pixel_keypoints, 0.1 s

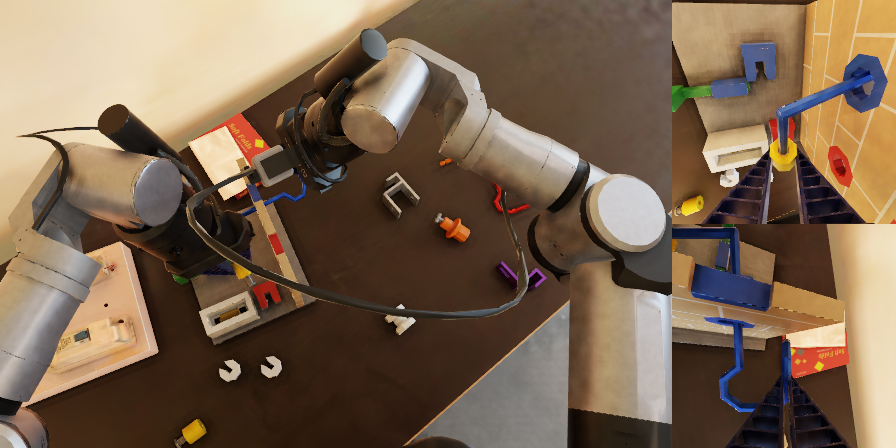R -88 -91 773, -57 23 79, -48 -87 -9, 7. L -142 62 731, 27 33 90, 88 -46 -10, 24. Camera 810, 0 -35 -94

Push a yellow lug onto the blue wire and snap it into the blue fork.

R485373501447423500441407501 L365530500413559502402568499
